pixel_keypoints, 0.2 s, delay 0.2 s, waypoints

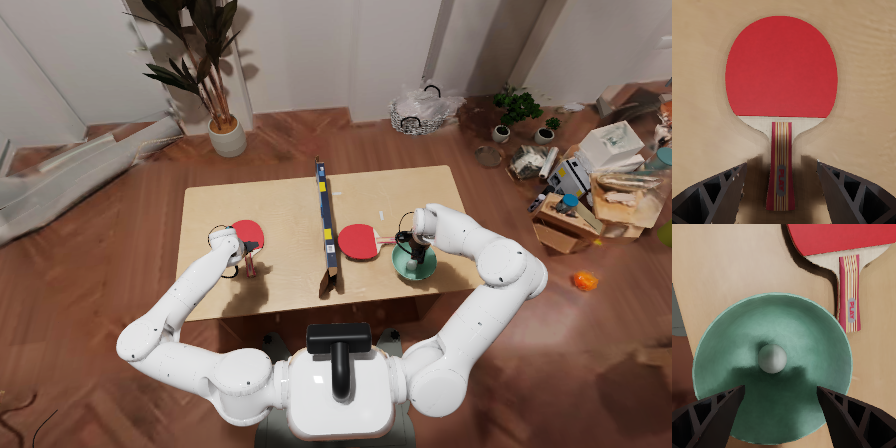R 277 94 1260, -2 39 92, 4 -92 40, 50. L -338 100 1287, -9 12 99, 96 -27 12, 43. Camera 1301, 1 -50 -87

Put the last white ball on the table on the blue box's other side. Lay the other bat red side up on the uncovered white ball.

R589527496582560495581528498 L400539501417538501396546501
